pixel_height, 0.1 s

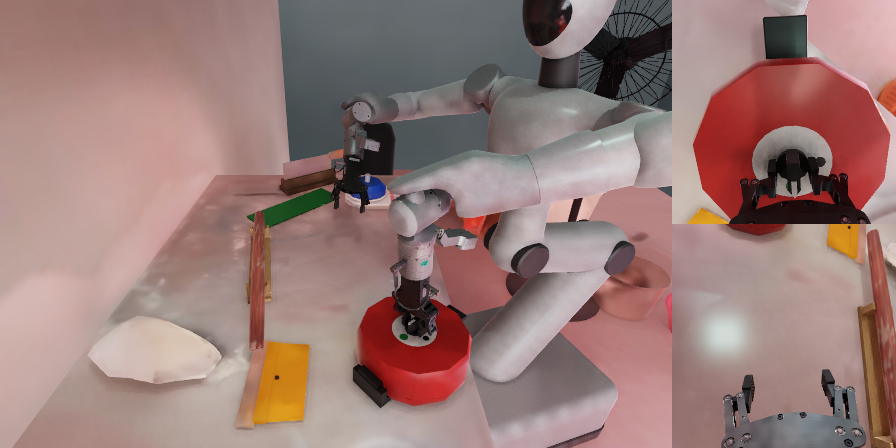R 33 497 949, -8 74 -67, -92 -31 -23, 69. L 144 540 549, 9 99 8, 64 0 -77, 32. Camera 646, 0 51 86, 100 1 0

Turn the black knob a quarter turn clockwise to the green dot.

R350205148500500500501 L415323108499500500504
